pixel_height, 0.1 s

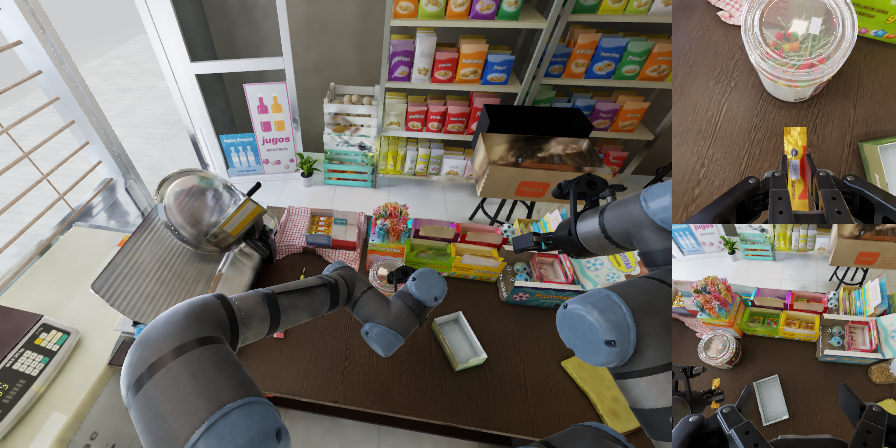R 407 532 427, -1 87 49, 100 3 -3, 88. L 161 853 435, -3 97 26, 99 0 11, 22. Camera 957, -2 72 69, 100 2 0

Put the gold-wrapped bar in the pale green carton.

L442328102500489500479
